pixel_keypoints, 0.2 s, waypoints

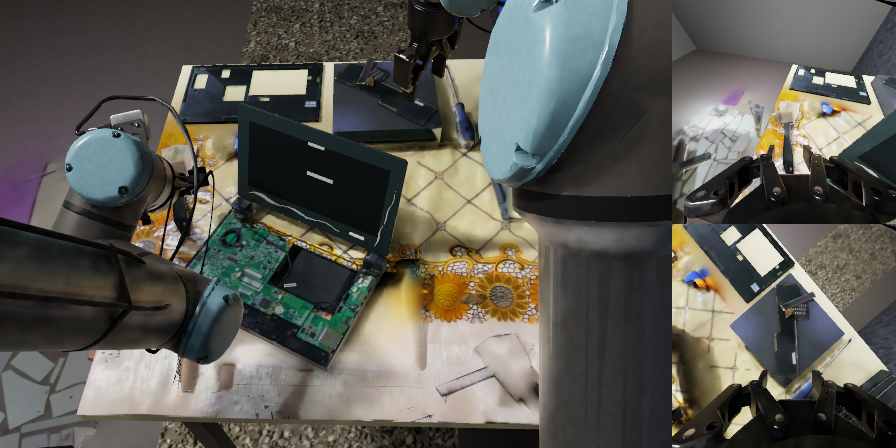R 144 -228 925, 3 57 82, 67 -62 41, 74. L -252 -47 849, -10 3 99, 97 -23 10, 50. Camera 716, -6 -59 -81

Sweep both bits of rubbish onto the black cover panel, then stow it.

R596176475569299476606252479 L312438467354444471308459471
